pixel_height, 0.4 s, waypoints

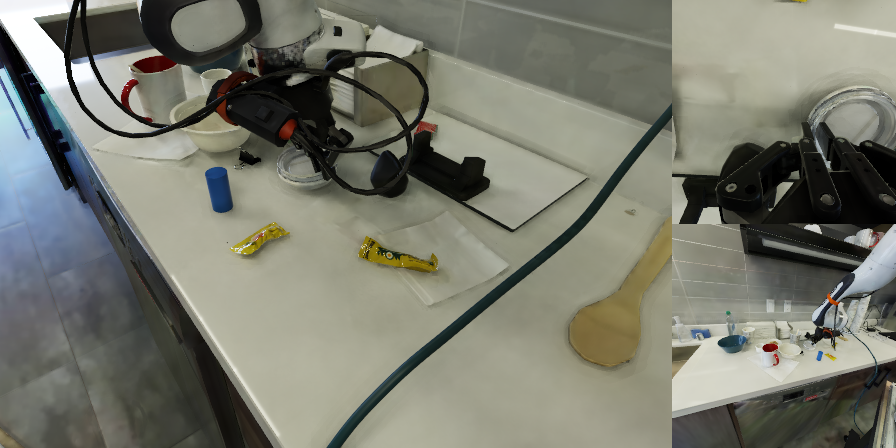R -21 353 568, 18 97 18, -70 0 71, 10. Camera 387, -1 63 78, 100 1 0

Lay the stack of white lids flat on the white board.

R324170032500500500490
